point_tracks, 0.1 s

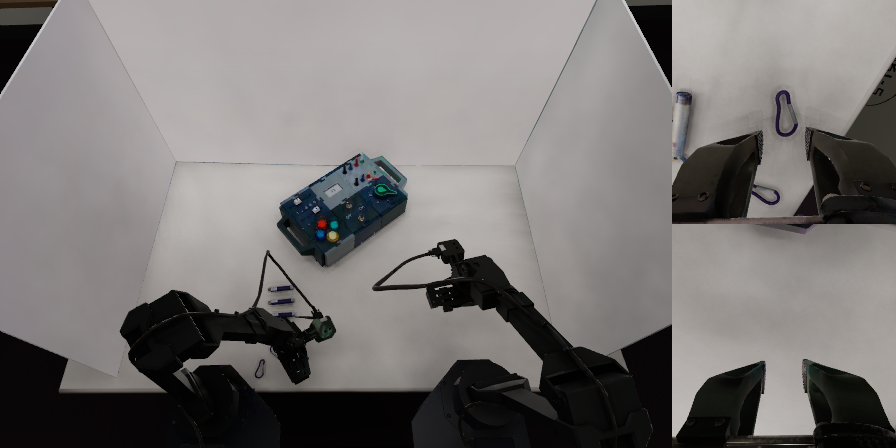R 275 188 958, 3 51 86, -98 18 -8, 29. L -103 338 1020, 4 55 83, 41 75 -52, 35. Camera 1078, -2 -51 -86
0: (466.5, 284.6, 0.855)
1: (464.1, 302.5, 0.960)
2: (443.8, 306.8, 0.956)
10: (287.7, 345.5, 0.920)
11: (298.4, 370.9, 1.006)
12: (290.4, 350.2, 1.034)

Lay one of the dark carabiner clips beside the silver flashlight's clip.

0: (466.5, 284.7, 0.855)
1: (464.3, 302.6, 0.960)
2: (443.6, 306.9, 0.956)
10: (287.9, 346.0, 0.922)
11: (298.5, 371.5, 1.007)
12: (290.6, 350.8, 1.036)
